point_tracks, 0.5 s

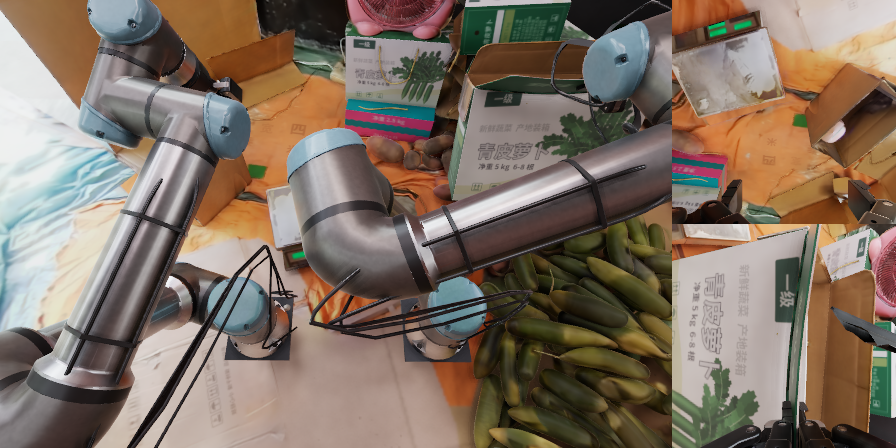R 461 -257 654, 6 -14 99, -5 -99 -14, 4. L -258 -249 749, 2 4 100, -100 -1 2, 88. Camera 1128, -2 -47 -88
0: (637.3, 64.2, 0.536)
1: (586.2, 91.0, 0.656)
2: (586.8, 77.2, 0.652)
10: (188.6, 80.5, 0.629)
11: (188.3, 105.7, 0.750)
12: (238.9, 105.8, 0.747)

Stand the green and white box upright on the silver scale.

0: (601.0, 26.7, 0.499)
1: (554.0, 61.1, 0.619)
2: (554.4, 48.9, 0.616)
